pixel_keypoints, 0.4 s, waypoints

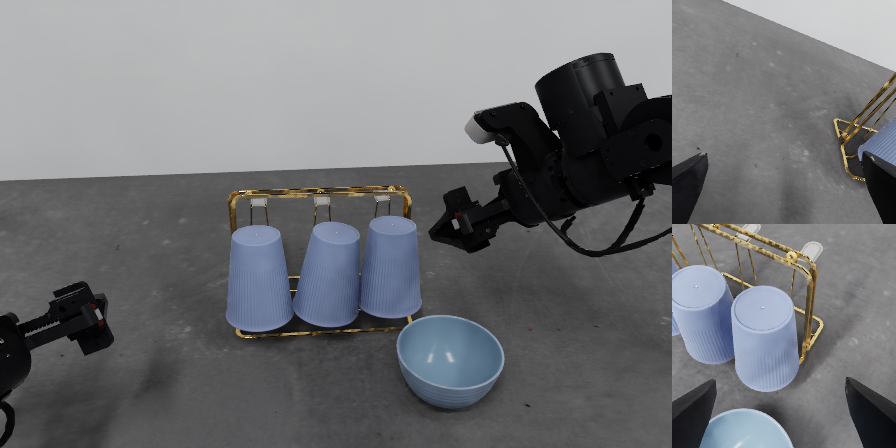R 138 -1 598, -51 27 82, 78 -26 57, 75. L -271 94 534, 5 -19 98, 92 -37 -11, 89. Camera 482, 0 -86 -50

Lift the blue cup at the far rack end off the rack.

R698427518584512508635477509
